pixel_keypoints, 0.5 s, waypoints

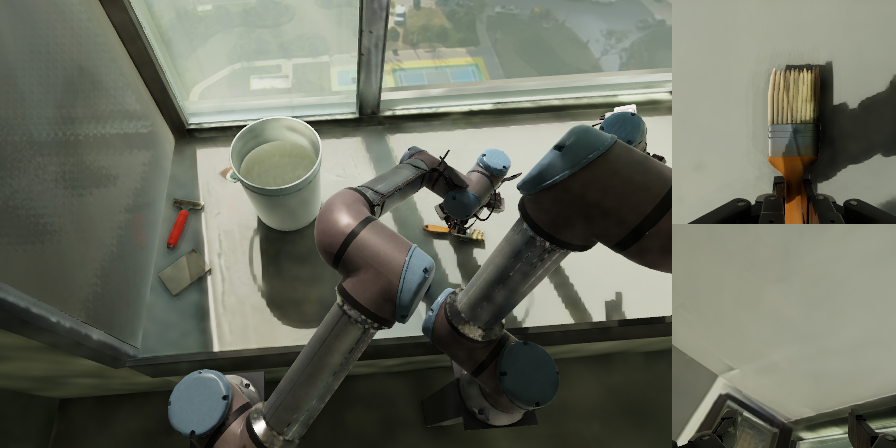R 747 -168 1033, 62 5 78, -68 -47 56, 87. L 354 16 1233, -10 54 84, -18 82 -55, 16. Camera 1121, -2 -48 -88

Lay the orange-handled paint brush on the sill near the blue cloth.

R788389500816415498767390502 L630475504614522497616496510
